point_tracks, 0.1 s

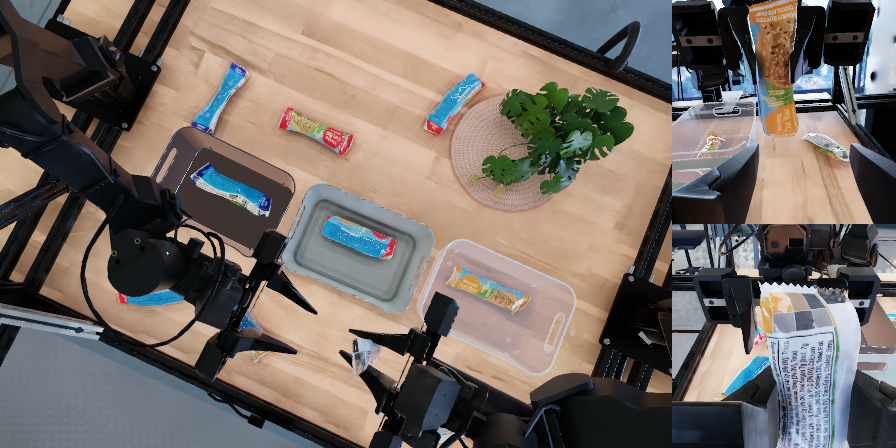R 20 138 489, -86 -37 34, 41 -91 6, 22. L -45 127 524, 89 46 0, -46 89 -4, 49. Camera 697, 0 -10 -99
0: (455.5, 398.4, 0.447)
1: (346.4, 362.4, 0.487)
2: (361.6, 327.9, 0.490)
10: (211.2, 283.6, 0.524)
11: (285.9, 354.0, 0.523)
12: (311.9, 303.3, 0.526)

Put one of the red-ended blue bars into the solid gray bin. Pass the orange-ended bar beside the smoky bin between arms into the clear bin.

0: (476.9, 393.8, 0.441)
1: (373.8, 348.4, 0.501)
2: (380.6, 332.5, 0.502)
10: (204.1, 281.5, 0.514)
11: (278.7, 352.0, 0.528)
12: (306.1, 302.5, 0.529)
